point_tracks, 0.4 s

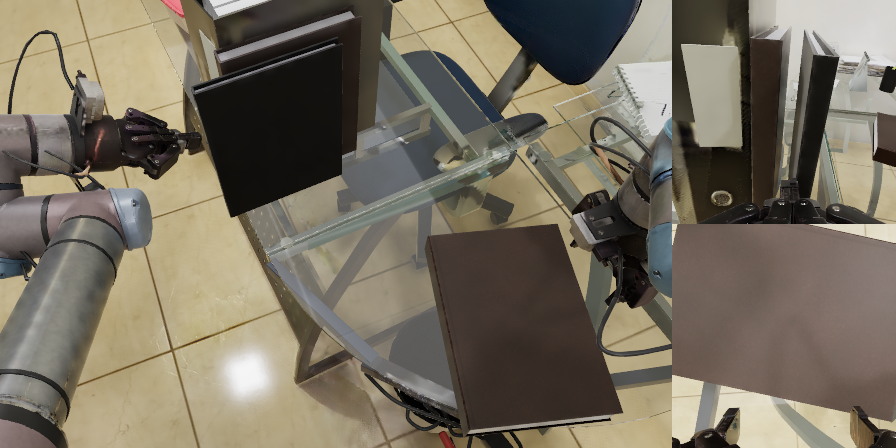R 363 67 829, 0 52 86, -30 -81 49, 87. L -210 -120 861, 78 -11 62, 49 71 -50, 0. Camera 871, -1 -52 -86
0: (631.5, 228.1, 0.726)
1: (615.8, 305.7, 0.802)
2: (575.9, 240.3, 0.855)
10: (107.8, 143.5, 0.787)
11: (194.4, 146.1, 0.856)
12: (189.3, 137.3, 0.866)

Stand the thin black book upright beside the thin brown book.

0: (631.4, 228.2, 0.726)
1: (615.7, 305.9, 0.802)
2: (575.7, 240.3, 0.856)
10: (131.0, 136.7, 0.796)
11: (214.9, 140.1, 0.865)
12: (209.6, 131.3, 0.875)
